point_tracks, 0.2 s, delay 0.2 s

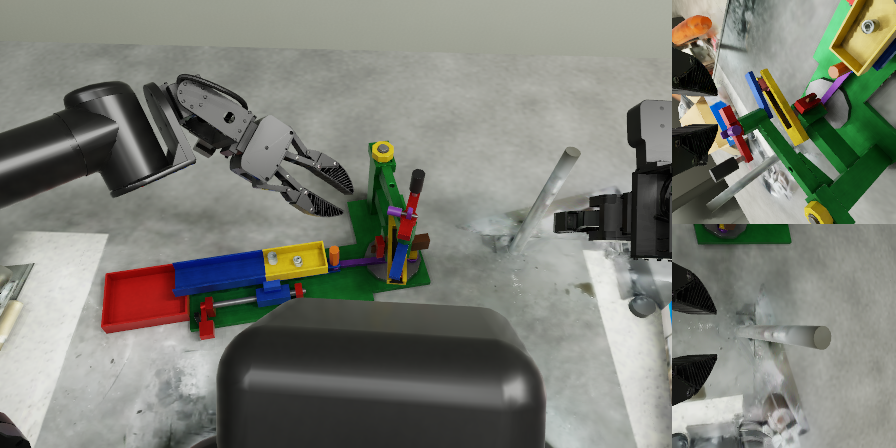R 346 1 766, -2 5 100, 100 5 1, 36. L 3 -36 756, 78 47 42, 43 -88 18, 26. Camera 833, 0 -59 -81
0: (623.2, 219.6, 0.646)
1: (557.8, 223.8, 0.766)
2: (596.3, 225.6, 0.767)
10: (267.2, 154.3, 0.706)
11: (344.8, 184.5, 0.760)
12: (330.8, 212.7, 0.752)

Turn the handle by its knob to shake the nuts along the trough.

0: (623.1, 219.9, 0.646)
1: (557.4, 224.0, 0.766)
2: (596.5, 225.8, 0.767)
10: (264.5, 152.5, 0.699)
11: (343.8, 181.0, 0.753)
12: (330.5, 210.1, 0.744)
